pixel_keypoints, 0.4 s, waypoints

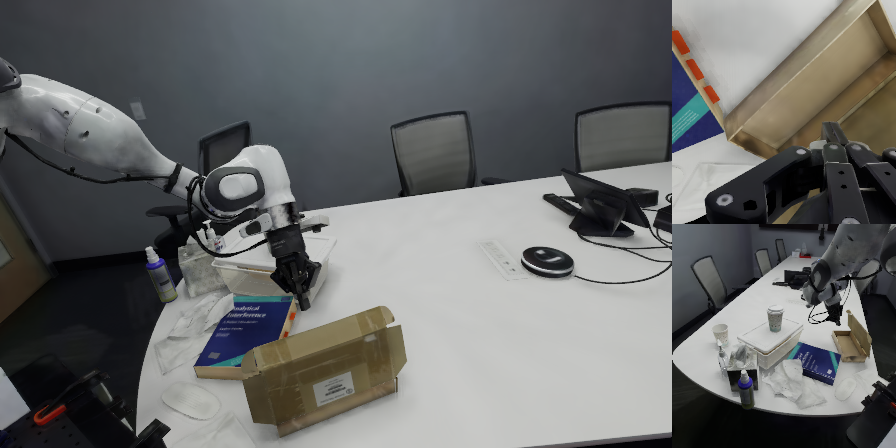R -67 171 726, 27 96 4, 82 -21 -52, 0. Camera 644, -11 -88 -46

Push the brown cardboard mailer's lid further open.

R445632459455712470462714468
